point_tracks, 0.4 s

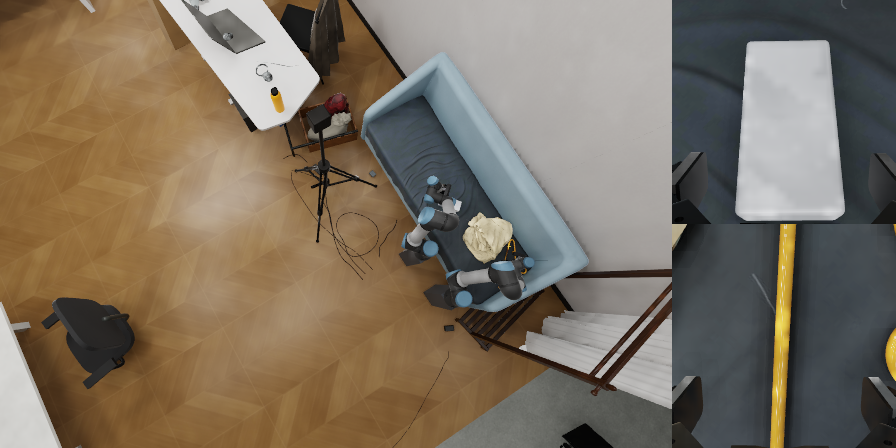R 1358 320 2545, 0 17 98, 96 28 -5, 85. L 872 -214 2555, 59 36 73, -36 92 -16, 85. Camera 3077, 0 -18 -98
0: (516.1, 263.6, 2.427)
1: (501.2, 262.5, 2.548)
2: (514.2, 266.3, 2.543)
10: (440.4, 190.5, 2.468)
11: (443.8, 203.1, 2.547)
12: (447.8, 191.1, 2.564)

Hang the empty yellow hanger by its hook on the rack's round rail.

0: (516.0, 263.5, 2.429)
1: (502.1, 262.6, 2.550)
2: (513.1, 266.0, 2.545)
10: (440.5, 190.5, 2.468)
11: (443.8, 203.0, 2.547)
12: (447.8, 191.1, 2.564)
